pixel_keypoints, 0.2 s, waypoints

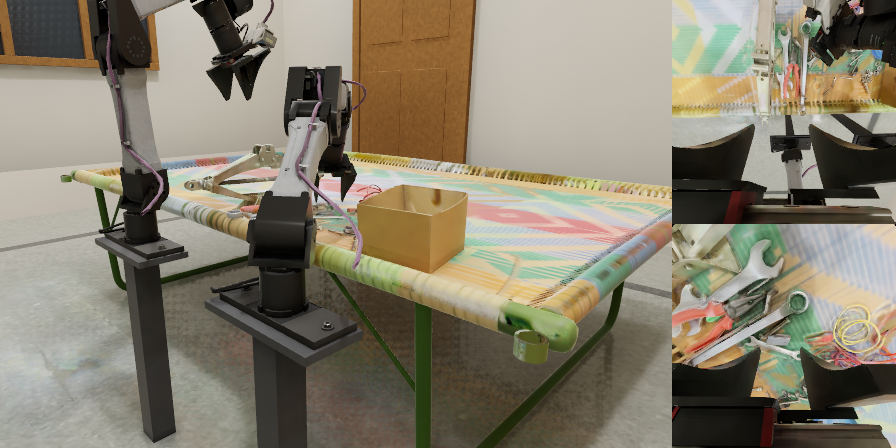R -18 -72 1192, -14 73 66, 96 -5 26, 64. L -228 -305 1111, 34 78 52, 68 17 -71, 87. Camera 283, 0 -97 -25

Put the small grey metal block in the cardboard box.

R498397501474458499509455502 L379231500416305500391306500
